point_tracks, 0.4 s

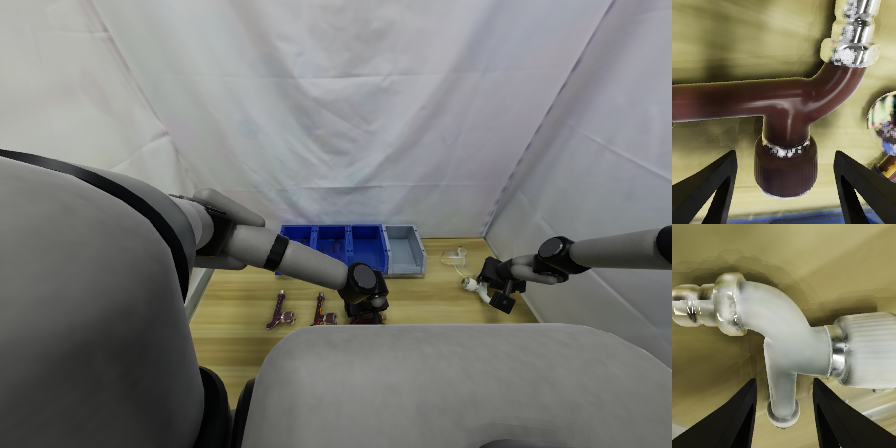R 477 184 639, 0 50 86, -87 -42 25, 35. L 61 240 584, -24 58 78, -95 4 -32, 61. Base. Camera 617, -1 -69 -72
0: (514.4, 270.3, 0.535)
1: (494.8, 286.1, 0.632)
2: (476.5, 277.4, 0.646)
10: (372.4, 293.6, 0.491)
11: (343.8, 308.8, 0.571)
12: (369.3, 304.2, 0.597)
base: (0.000, 0.000, 0.000)

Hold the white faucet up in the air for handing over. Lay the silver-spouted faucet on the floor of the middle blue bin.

0: (513.1, 270.6, 0.540)
1: (494.1, 286.2, 0.637)
2: (475.6, 277.5, 0.651)
10: (371.9, 295.0, 0.494)
11: (343.3, 310.0, 0.574)
12: (369.0, 305.5, 0.600)
